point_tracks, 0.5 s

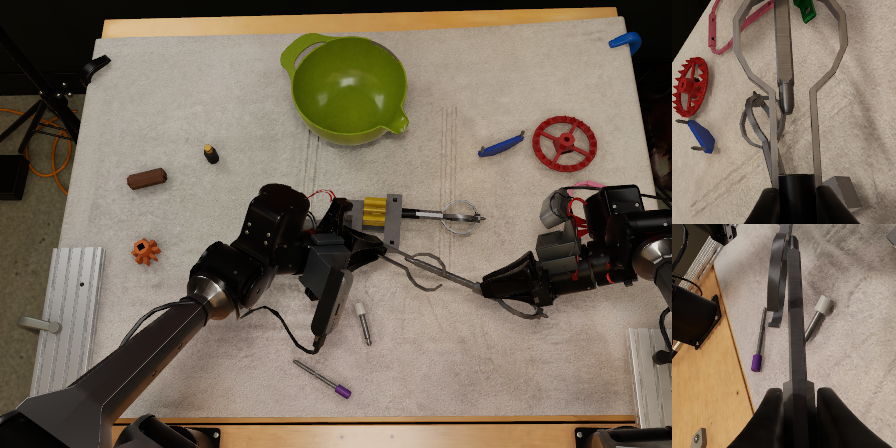R 204 81 855, -87 23 43, 35 -32 88, 14. L 47 33 888, 81 -2 58, -27 87 41, 15. Camera 968, -7 -37 -93
0: (587.3, 266.9, 0.804)
1: (490.3, 290.8, 0.840)
2: (493.8, 280.5, 0.870)
10: (295.5, 252.2, 0.819)
11: (366.7, 259.0, 0.895)
12: (374.2, 237.2, 0.881)

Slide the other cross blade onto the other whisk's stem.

0: (587.2, 266.7, 0.804)
1: (491.0, 288.7, 0.846)
2: (493.0, 282.6, 0.864)
10: (307.4, 259.3, 0.814)
11: (379.1, 258.5, 0.889)
12: (383.3, 246.0, 0.880)
